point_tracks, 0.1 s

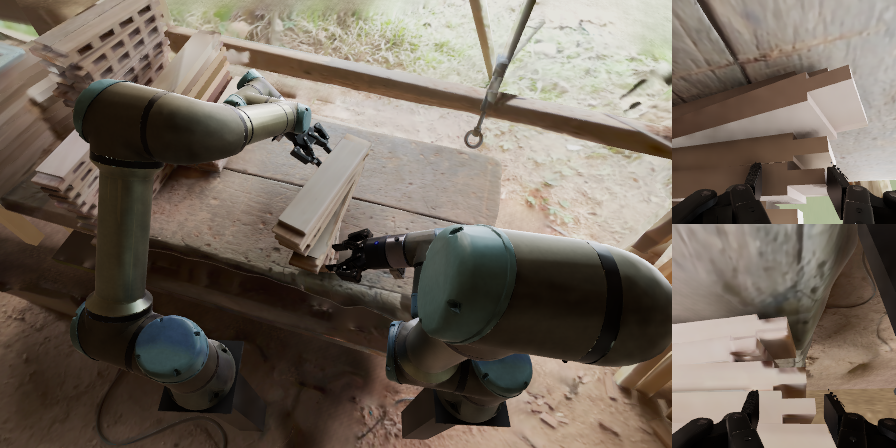R -7 85 960, -79 14 59, -27 79 -55, 56. L -27 -193 1149, 71 66 26, 49 -72 50, 55. Camera 939, 1 -56 -83
0: (374.1, 253.4, 0.889)
1: (337.4, 245.3, 0.981)
2: (329.0, 270.8, 0.939)
10: (297.5, 130.7, 1.118)
11: (333.0, 151.7, 1.167)
12: (320.5, 167.6, 1.130)

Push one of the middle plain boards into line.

0: (379.2, 255.0, 0.901)
1: (341.9, 247.6, 0.992)
2: (334.5, 272.8, 0.950)
10: (290.4, 131.3, 1.132)
11: (326.0, 151.1, 1.184)
12: (314.4, 167.1, 1.146)
